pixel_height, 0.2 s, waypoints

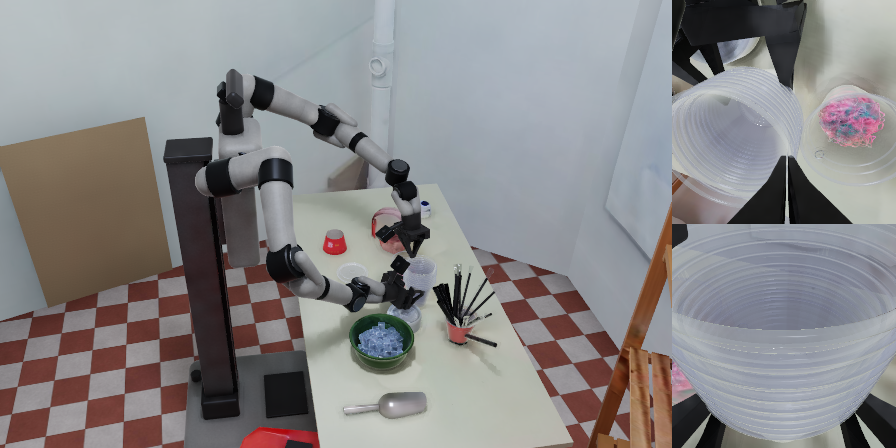R 230 1219 1450, 79 30 54, 56 0 -83, 64. L 225 1135 1501, 8 98 -18, -43 20 88, 1. Camera 1285, 0 56 83, 100 0 0

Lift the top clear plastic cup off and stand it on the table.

R414287066500500500496 L413246179500501500499
